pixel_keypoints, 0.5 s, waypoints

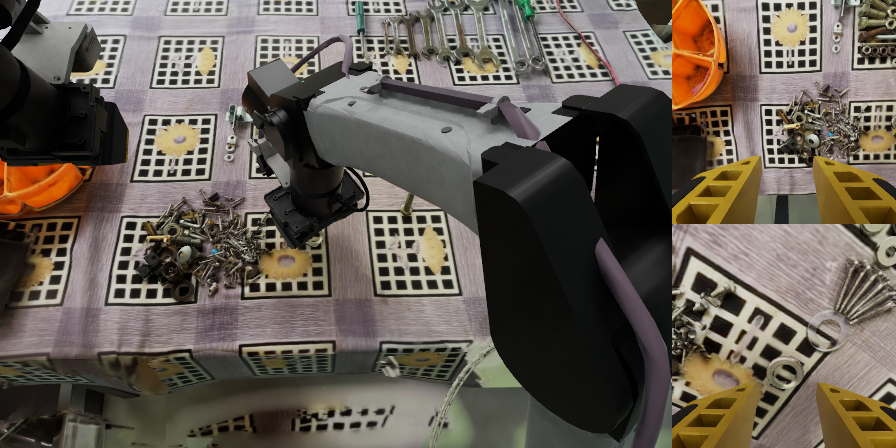R -31 1 579, -8 40 91, 81 -51 29, 38. L -249 -74 432, -3 17 99, 100 -2 4, 34. Camera 546, 3 -47 -88

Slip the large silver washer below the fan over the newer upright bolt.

R479458553461540539497505540 L168309500284390500226391500
